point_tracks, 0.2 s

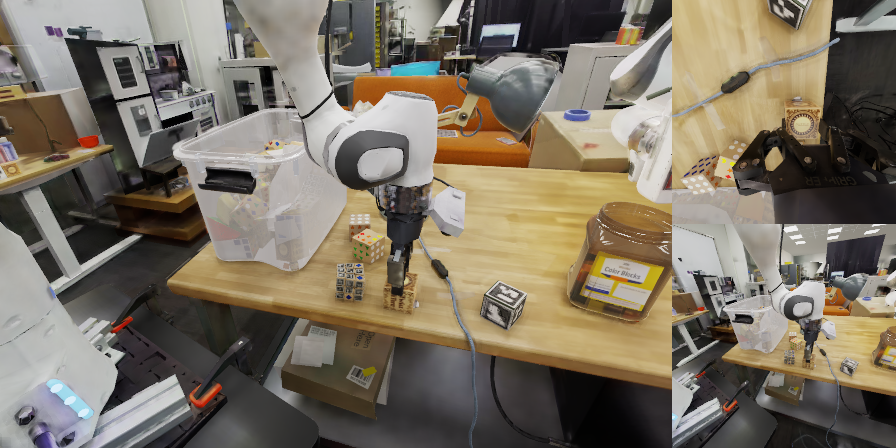R 126 111 660, 6 87 49, -33 48 -81, 58. Camera 486, -5 -87 -49
0: (403.2, 227.7, 0.601)
1: (404.0, 269.1, 0.692)
2: (396.9, 293.8, 0.628)

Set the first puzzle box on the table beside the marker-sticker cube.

0: (403.8, 228.8, 0.604)
1: (402.9, 275.7, 0.679)
2: (399.4, 287.8, 0.647)
